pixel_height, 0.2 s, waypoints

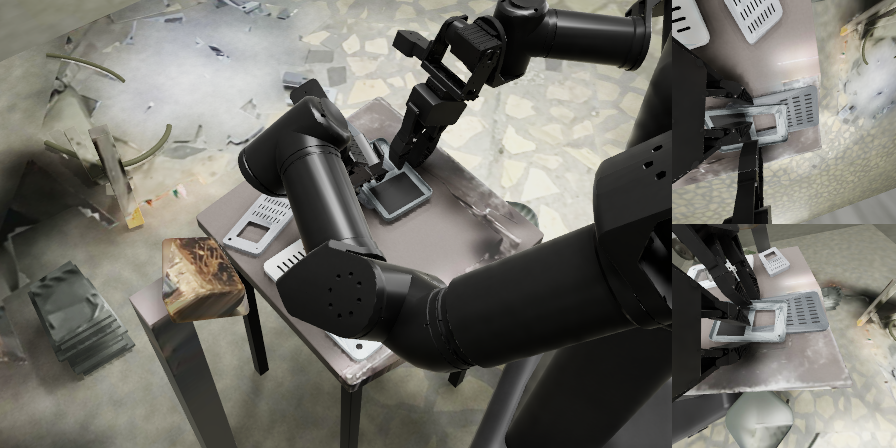R 120 843 772, -36 91 -22, 77 42 48, 30. L 49 842 724, 22 86 45, 85 -39 34, 31. Camera 873, 0 80 60, 100 0 0

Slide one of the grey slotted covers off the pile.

R402163030500500500499 L369179032500500500499
